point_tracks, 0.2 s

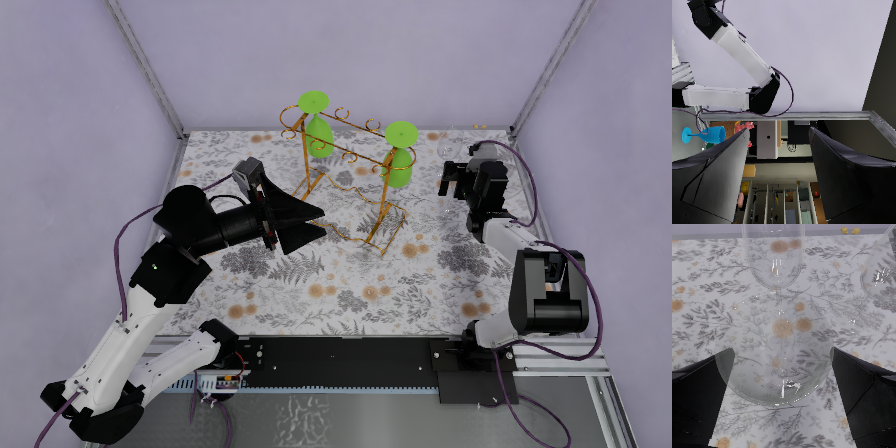R 340 -127 989, 2 -65 76, 100 1 -2, 90. L -32 -6 585, 94 -31 17, -1 -51 -86, 55. Camera 940, -1 -50 -86
0: (472.3, 204.1, 0.897)
1: (440.2, 177.4, 0.990)
2: (480.8, 177.7, 0.988)
10: (243.2, 243.9, 0.565)
11: (314.6, 207.6, 0.552)
12: (317.3, 231.8, 0.617)

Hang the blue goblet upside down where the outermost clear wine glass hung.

0: (474.0, 208.4, 0.885)
1: (441.2, 181.3, 0.979)
2: (482.5, 181.4, 0.977)
10: (243.7, 244.6, 0.568)
11: (315.2, 209.4, 0.557)
12: (317.3, 233.1, 0.621)
